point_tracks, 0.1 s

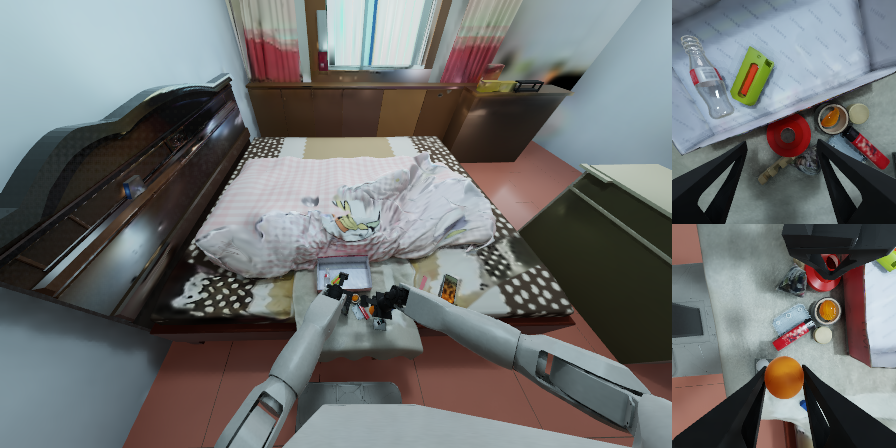R 172 393 854, -33 60 73, 8 -75 66, 40. L 17 353 929, 11 36 92, 94 26 -22, 83. Base. Camera 991, -1 -66 -75
0: (388.0, 302.8, 0.766)
1: (374.2, 317.7, 0.834)
2: (373.5, 303.8, 0.873)
10: (336.8, 295.2, 0.818)
11: (349.5, 299.1, 0.918)
12: (329.8, 292.1, 0.940)
base: (0.000, 0.000, 0.000)

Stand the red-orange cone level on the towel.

0: (388.0, 302.8, 0.767)
1: (374.2, 317.2, 0.836)
2: (373.5, 304.2, 0.872)
10: (336.7, 295.1, 0.823)
11: (349.4, 299.1, 0.923)
12: (329.5, 292.1, 0.945)
